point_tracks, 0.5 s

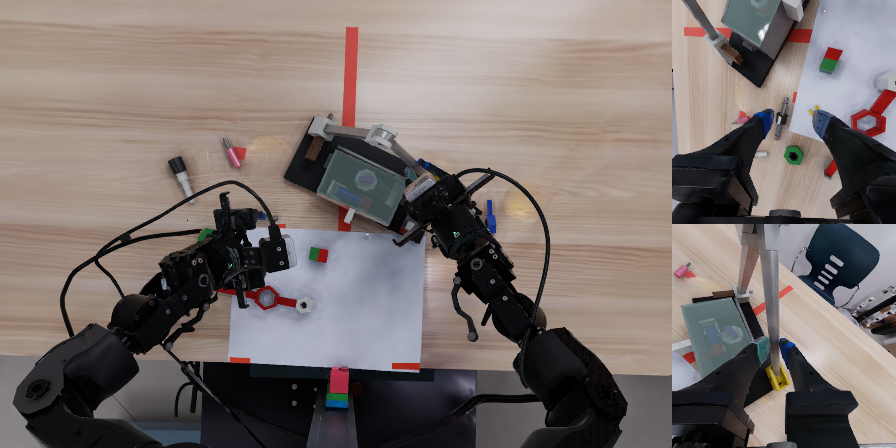R 115 -82 1115, -41 -74 54, 77 -60 -23, 12. L -108 16 1139, 41 -27 87, 14 96 24, 48. Camera 1209, 0 -7 -100
0: (456.7, 228.4, 1.051)
1: (406.7, 173.8, 1.119)
2: (424.5, 160.0, 1.111)
10: (219.0, 260.4, 1.034)
11: (266.9, 256.7, 1.147)
12: (259.4, 212.5, 1.130)

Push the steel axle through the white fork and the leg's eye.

0: (456.7, 228.4, 1.051)
1: (410.1, 171.2, 1.117)
2: (421.1, 162.7, 1.113)
10: (238.1, 246.5, 1.030)
11: (263.1, 248.0, 1.153)
12: (262.6, 203.7, 1.137)
